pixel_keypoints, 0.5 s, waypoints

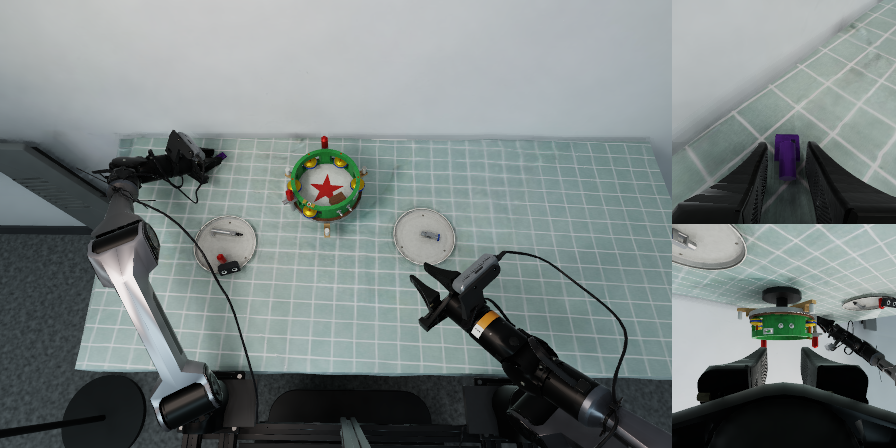R 163 96 700, -58 -50 65, -77 59 -24, 29. L -321 -175 977, 63 -30 72, 66 69 -29, 27. Camera 851, 0 -39 -92

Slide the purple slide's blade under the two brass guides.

R638639500596563501576591499 L336415505383409506375396503
